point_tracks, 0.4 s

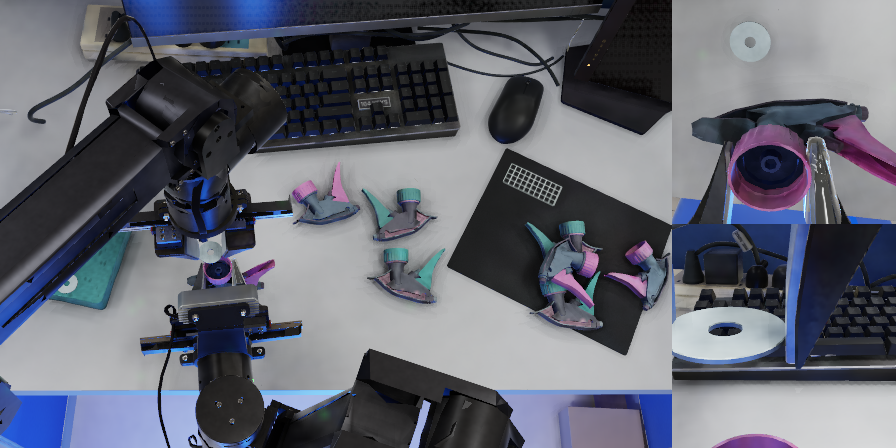R -130 56 820, -14 -89 44, 99 -10 11, 31. L -131 27 768, -7 44 89, 99 -9 12, 24. Camera 870, 7 -44 -90
0: (226.8, 380.8, 0.767)
1: (195.3, 277.3, 0.817)
2: (241.9, 272.2, 0.823)
10: (199.3, 195.2, 0.660)
11: (231.6, 248.3, 0.770)
12: (188.6, 252.4, 0.765)

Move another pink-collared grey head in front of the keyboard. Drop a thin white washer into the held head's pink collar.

0: (226.8, 380.9, 0.767)
1: (201.5, 276.6, 0.818)
2: (235.9, 273.0, 0.822)
10: (202.8, 202.9, 0.672)
11: (232.2, 254.2, 0.782)
12: (194.4, 257.8, 0.777)
